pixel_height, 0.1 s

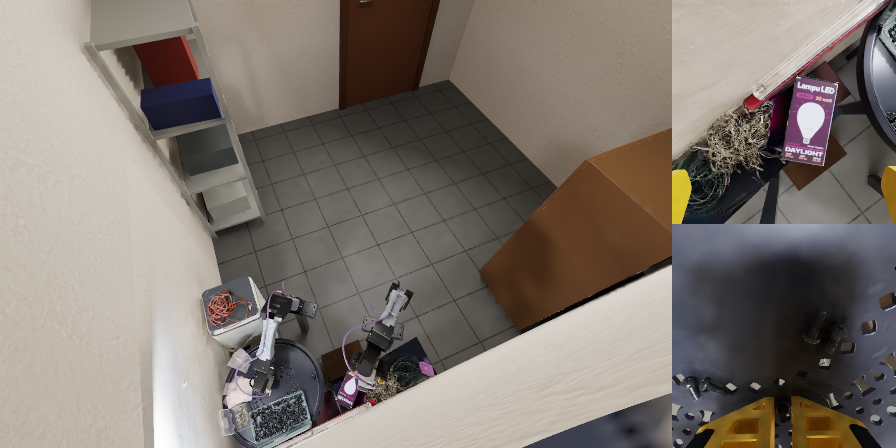R -296 1622 194, 0 100 -1, -98 0 17, 4. L 118 1337 144, -11 89 -45, -97 0 25, 93. Camera 1635, 0 85 53, 100 0 0

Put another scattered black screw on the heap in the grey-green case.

R272372054494497499496 L366377297
